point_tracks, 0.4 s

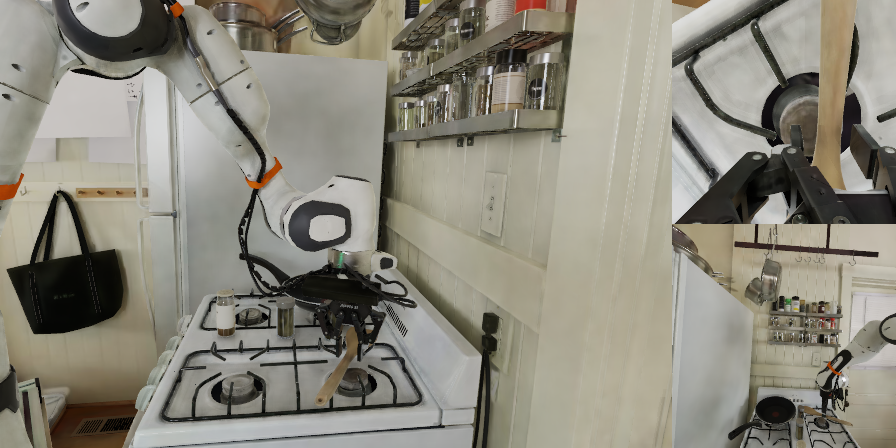R 27 255 774, -1 98 19, -94 -7 32, 40. Camera 438, 3 -98 -18
0: (350.6, 295.2, 0.752)
1: (364.1, 355.2, 0.764)
2: (335.4, 349.9, 0.783)

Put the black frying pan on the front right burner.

0: (330.0, 245.4, 0.775)
1: (351.3, 302.7, 0.783)
2: (323.4, 303.0, 0.801)
